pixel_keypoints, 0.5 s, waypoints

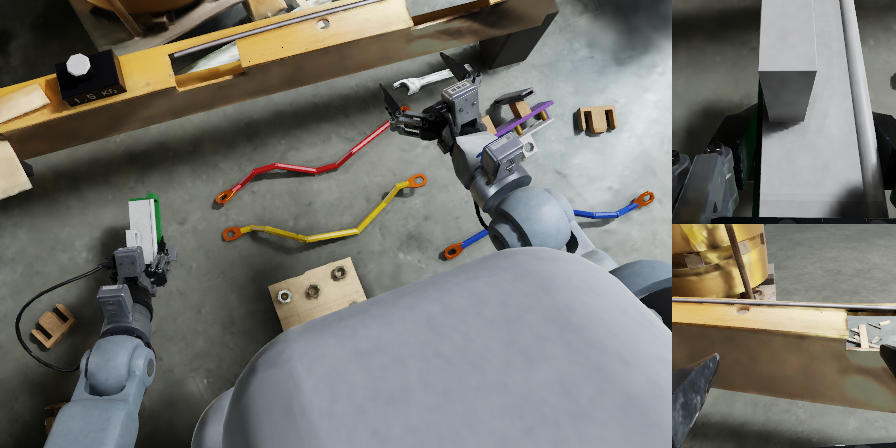R 109 -228 884, -46 -78 42, 88 -47 10, 101. L -351 32 1122, -10 -61 78, 99 -11 5, 54. Camera 1206, 0 -17 -98

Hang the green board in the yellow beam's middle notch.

L302608505339535490322524488
